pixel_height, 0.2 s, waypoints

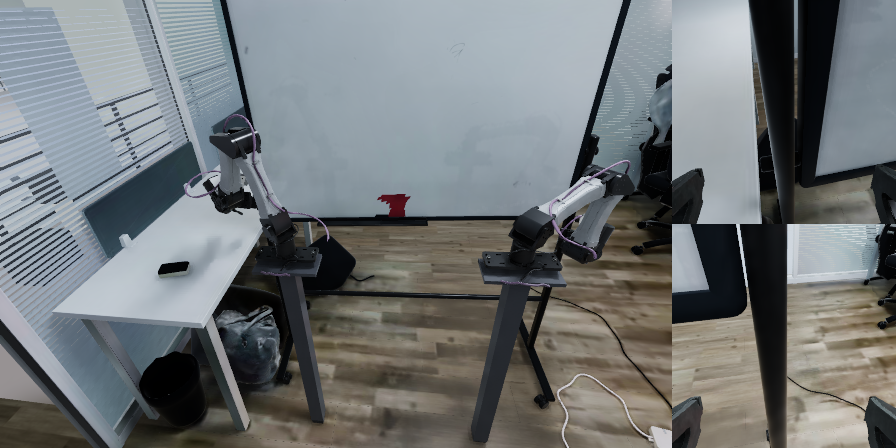R 836 792 1086, 32 23 92, 94 1 -33, 83. L -403 609 1249, 27 30 91, 96 2 -30, 88. Camera 833, -5 53 85, 100 9 0

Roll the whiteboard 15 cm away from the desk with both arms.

R570234020500501501489 L256195212501516495501
